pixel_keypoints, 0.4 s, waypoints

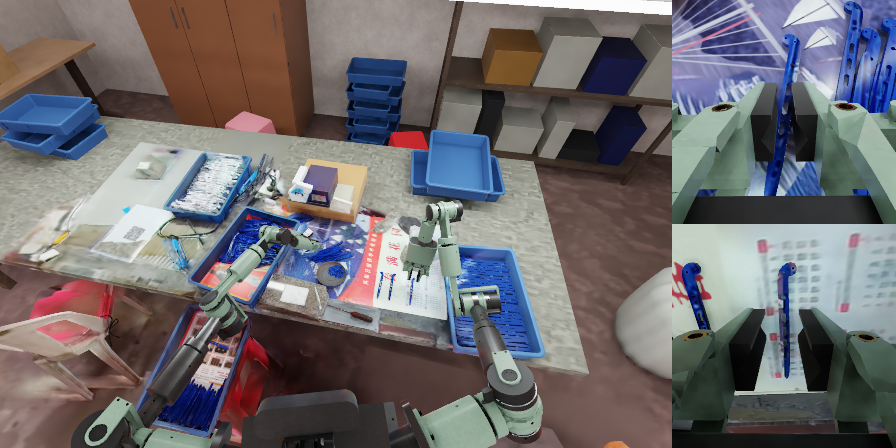R 300 203 1297, -1 72 69, 96 20 -20, 21. L -83 86 1467, 49 16 86, 68 54 -49, 9. Camera 1181, -3 -65 -76

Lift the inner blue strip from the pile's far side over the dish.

R583548500571577501584581499 L465522496482529499480526494
